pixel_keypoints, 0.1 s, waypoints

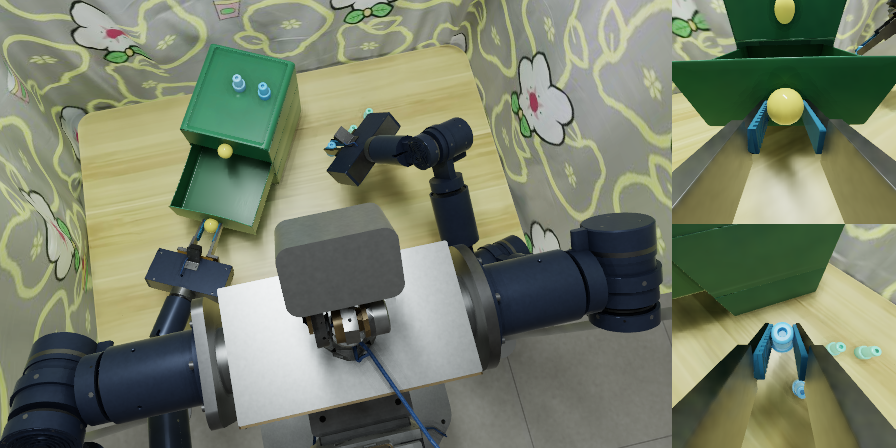R -8 -174 1185, -53 -15 83, 56 -80 21, 18. L -274 8 1149, 22 -83 52, 97 23 -5, 31. Camera 1227, 0 -26 -97

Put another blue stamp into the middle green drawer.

R501388438469390445474380442 L356577500380508501372504500
